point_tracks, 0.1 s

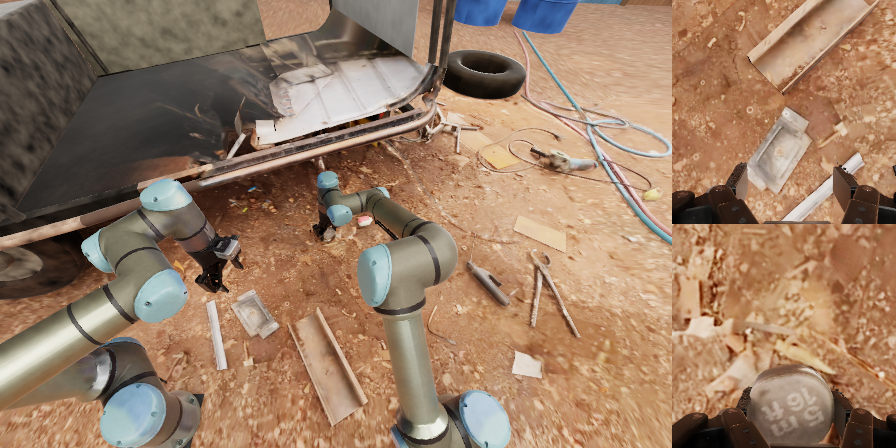R -36 45 1190, -3 64 76, -77 48 -43, 64. L -285 149 749, 16 67 73, -27 74 -62, 71. Camera 972, 3 -64 -77
0: (327.9, 215.9, 1.098)
1: (335.2, 229.6, 1.208)
2: (320.1, 239.1, 1.172)
10: (210.5, 252.5, 0.662)
11: (223.3, 293.3, 0.721)
12: (240.0, 264.7, 0.778)

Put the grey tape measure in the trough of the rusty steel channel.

0: (322.7, 220.8, 1.064)
1: (326.4, 236.1, 1.167)
2: (319.6, 242.4, 1.145)
10: (210.5, 252.4, 0.662)
11: (223.3, 293.2, 0.721)
12: (240.0, 264.7, 0.777)
